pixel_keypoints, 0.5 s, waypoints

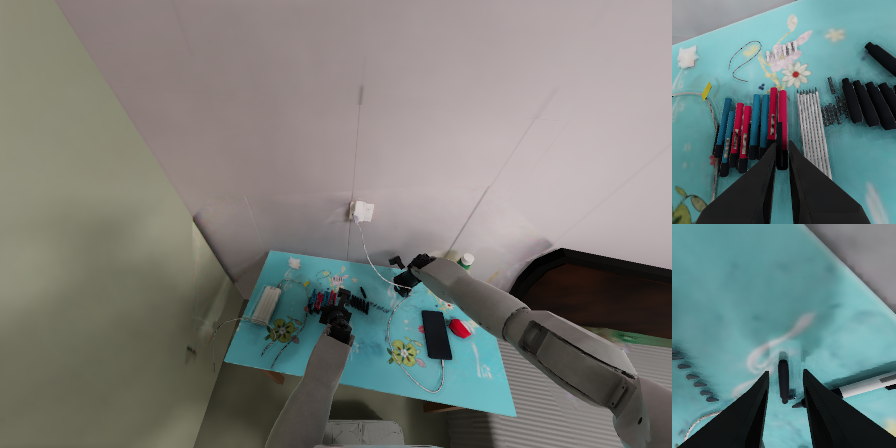R 265 264 987, -20 57 80, 85 -31 43, 33. L -10 329 922, -10 -2 100, 94 33 10, 13. Base. Camera 944, 1 -65 -76

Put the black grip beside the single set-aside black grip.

R575578510557599507568590512 L500643517500624515495623516 B500500500
